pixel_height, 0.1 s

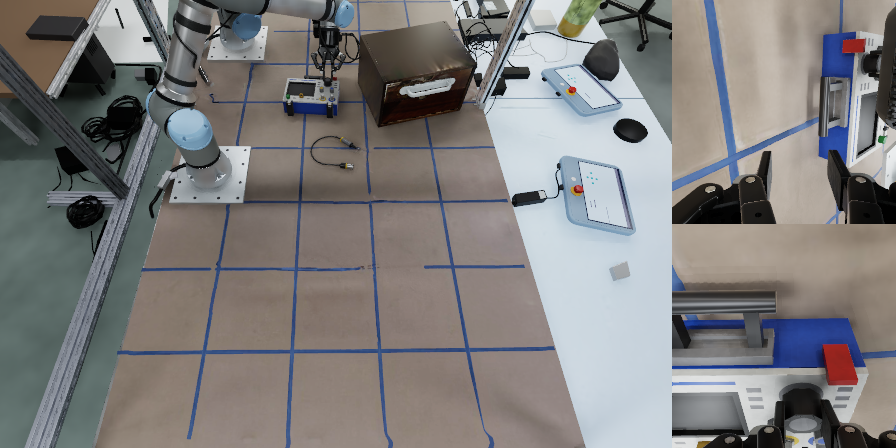R -35 920 1170, -5 82 -57, 100 0 -8, 28. L -84 878 1390, -4 71 -71, -5 -71 -71, 43. Camera 1006, 0 87 49, 100 0 0

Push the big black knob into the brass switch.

R328079083500500500473 L316034128500500500499
